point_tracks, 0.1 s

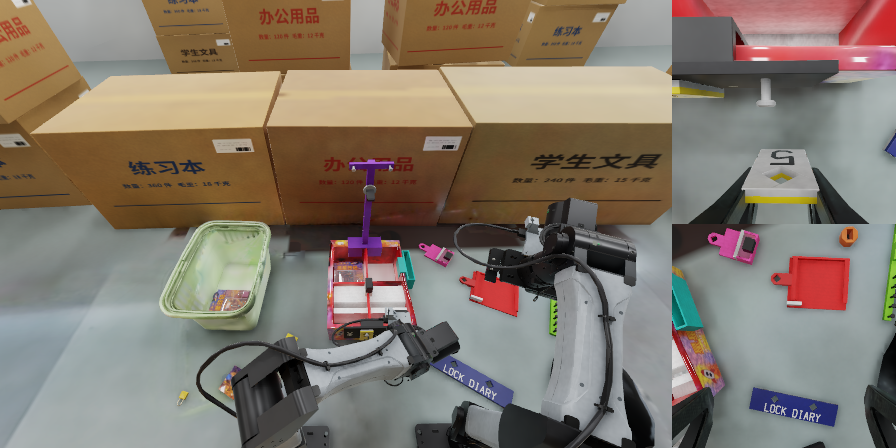R 379 118 605, 14 32 94, 94 26 -23, 96. L 145 323 702, 4 36 93, 100 -2 -4, 33. Camera 822, -2 -68 -73
0: (543.3, 269.4, 0.493)
1: (484.0, 270.8, 0.618)
2: (542.3, 287.2, 0.592)
10: (402.7, 357.5, 0.590)
11: (404.8, 353.6, 0.701)
12: (383.3, 353.6, 0.703)

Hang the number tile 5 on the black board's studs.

0: (543.9, 270.1, 0.491)
1: (486.1, 269.9, 0.618)
2: (545.7, 286.4, 0.589)
10: (400.8, 352.8, 0.595)
11: (399.6, 350.5, 0.706)
12: (383.0, 350.9, 0.706)
